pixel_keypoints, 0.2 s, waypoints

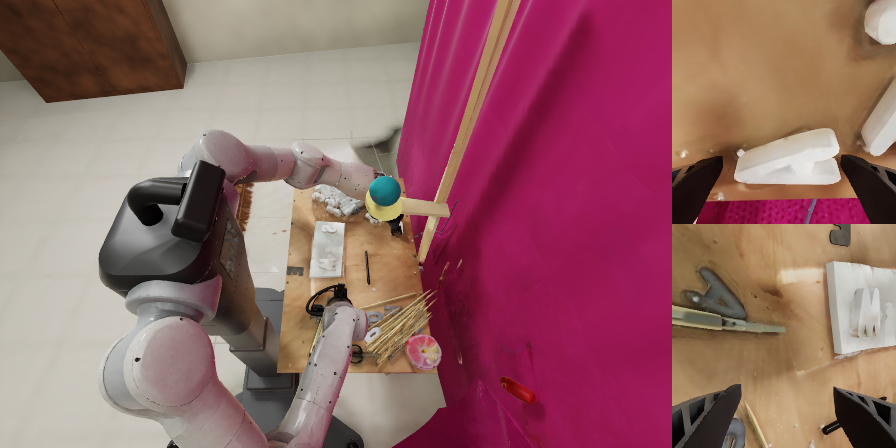R 11 253 990, -6 7 100, 9 -99 7, 56. L 261 16 1257, 40 54 74, 5 -82 57, 74. Camera 1060, 0 -57 -82

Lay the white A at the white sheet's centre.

R506630500502638500504598500 L556481502563496495565516509
